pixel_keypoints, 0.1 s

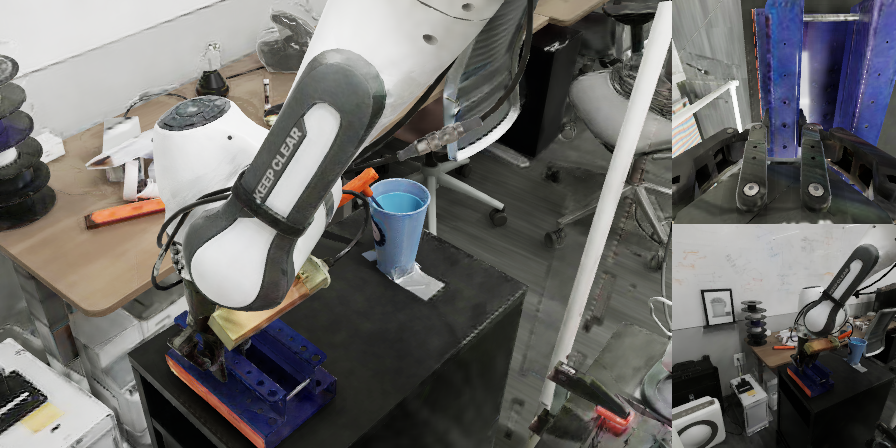R -129 169 869, 0 79 61, 70 -44 57, 26. Camera 739, 0 -79 -61

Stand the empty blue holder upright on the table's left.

R383611509368744498417692518
